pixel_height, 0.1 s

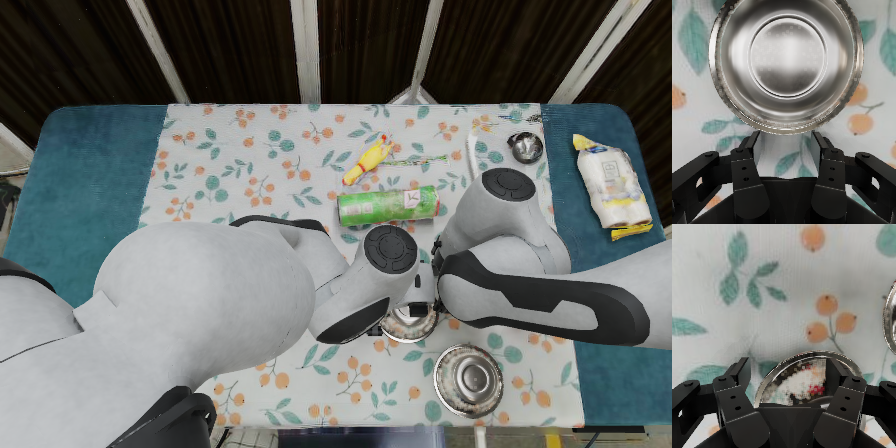R 197 822 220, -9 98 -17, 2 -17 -98, 66. L 67 833 186, 0 100 0, -1 0 -100, 45. Camera 850, 0 92 40, 100 0 0

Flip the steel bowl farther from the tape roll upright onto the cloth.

R431288027500501501501 L373308016500500499499
